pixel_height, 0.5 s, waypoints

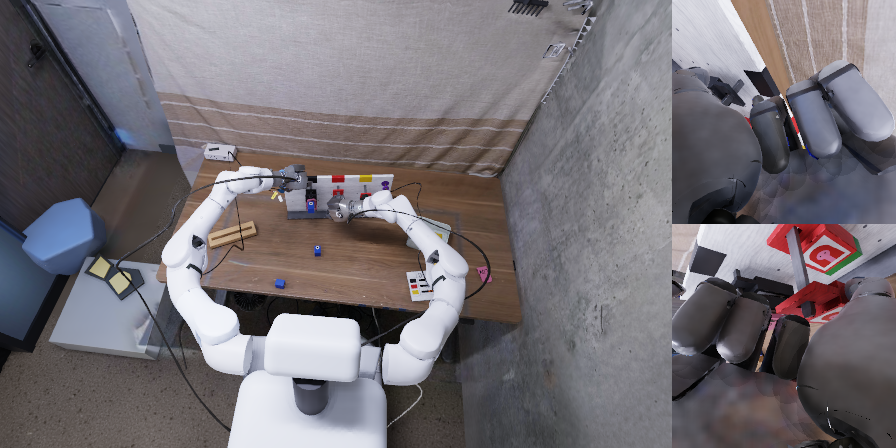R 33 1231 864, -4 70 71, 100 0 5, 42, tips -25 -138 238, -22 -186 238, -4 -138 138, 19 -142 130, 32 -145 124. L -131 1138 907, -16 77 62, 92 -12 38, 52, tips -54 138 231, -52 197 232, -18 138 131, 4 142 127, 23 144 123. Camera 1394, 1 84 54, 100 -2 0

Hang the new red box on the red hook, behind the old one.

R339202162500501500458t500500500i500500500 L298184256500500500503t500500500i500500500r500500500l500500500
